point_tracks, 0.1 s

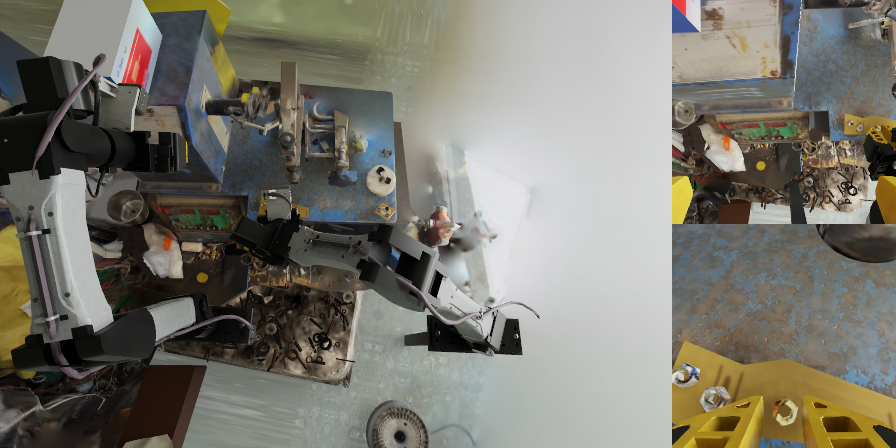R -131 -32 909, -5 -49 87, 100 -7 2, 18. L -326 -128 631, 4 -17 99, 100 5 -3, 94. Camera 1132, 1 -32 -95
0: (279.6, 236.1, 0.805)
1: (276.2, 211.6, 0.909)
2: (291.2, 210.6, 0.910)
10: (101.6, 147.5, 0.512)
11: (180.7, 151.9, 0.629)
12: (116.3, 148.8, 0.632)

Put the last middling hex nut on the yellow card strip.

0: (279.8, 234.0, 0.771)
1: (275.0, 208.2, 0.873)
2: (290.5, 207.0, 0.874)
10: (101.5, 147.4, 0.512)
11: (180.5, 151.8, 0.629)
12: (116.2, 148.7, 0.632)
